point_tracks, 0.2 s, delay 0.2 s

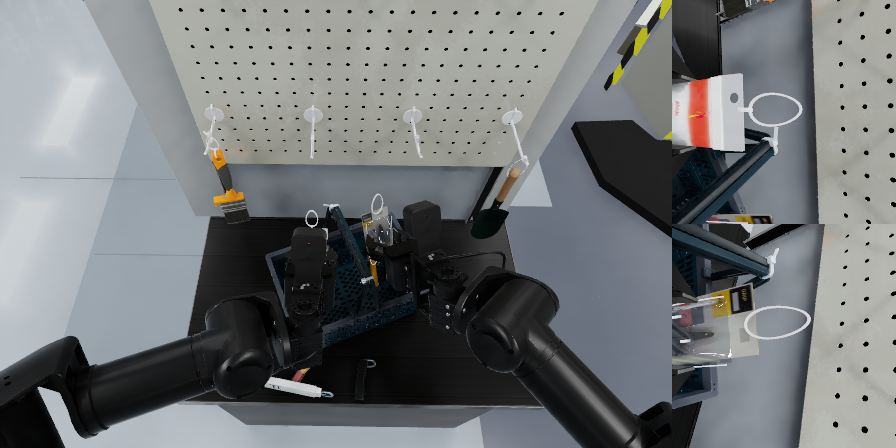R 89 26 810, -33 -39 86, 92 -33 21, 45. L -41 51 791, 2 -46 89, 100 2 -2, 47. Camera 950, 0 -52 -86
0: (414.6, 268.1, 0.707)
1: (367.6, 243.7, 0.803)
2: (398.7, 232.0, 0.817)
10: (308.3, 290.7, 0.684)
11: (331.8, 252.2, 0.791)
12: (295.3, 251.4, 0.792)

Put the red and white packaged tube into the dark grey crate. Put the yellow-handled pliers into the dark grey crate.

0: (403.9, 265.7, 0.753)
1: (371.6, 242.9, 0.858)
2: (380.7, 239.5, 0.862)
10: (308.8, 286.1, 0.732)
11: (320.0, 254.1, 0.842)
12: (308.2, 253.7, 0.842)
